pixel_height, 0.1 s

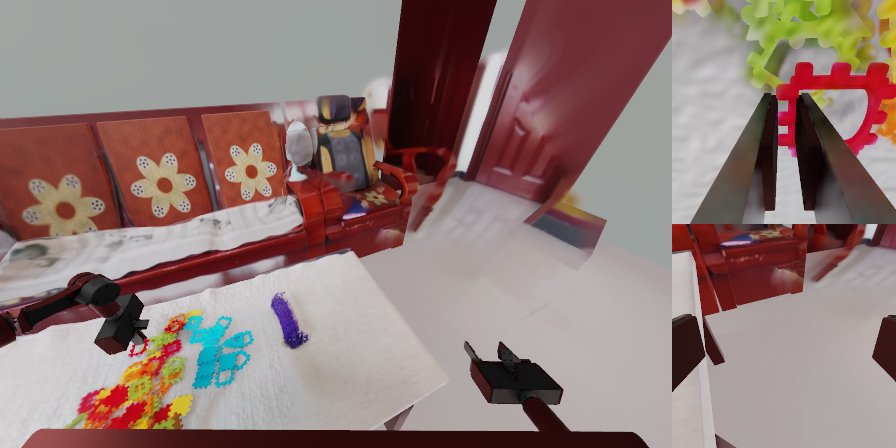R 426 666 325, 1 39 92, 100 0 -1, 92. L -656 761 398, 0 100 1, 32 1 -95, 8. Base. Camera 793, 0 58 81, 100 0 0

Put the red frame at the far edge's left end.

R485348127 L137335055501500500492 B500500500
